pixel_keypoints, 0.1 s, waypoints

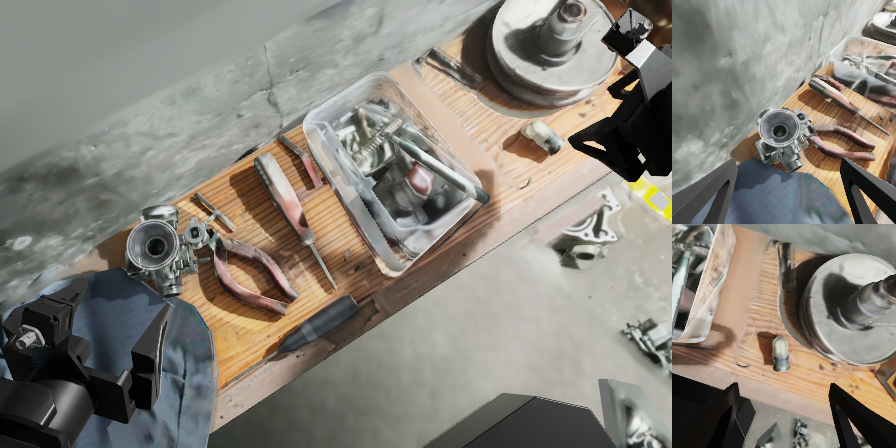R 267 -108 629, -39 -10 92, 64 -75 18, 69. L -195 73 566, 24 -66 71, 96 28 -7, 79. Camera 691, 0 -24 -97

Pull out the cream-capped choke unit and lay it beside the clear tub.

done
